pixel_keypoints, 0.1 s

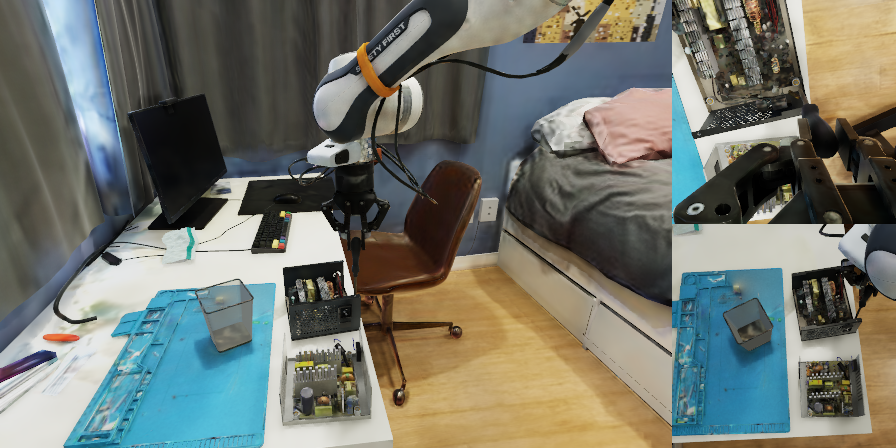R 40 39 763, 4 94 35, 100 -3 -4, 20. Camera 535, -2 -92 -40

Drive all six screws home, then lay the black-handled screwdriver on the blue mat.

R518451503514536505524536505
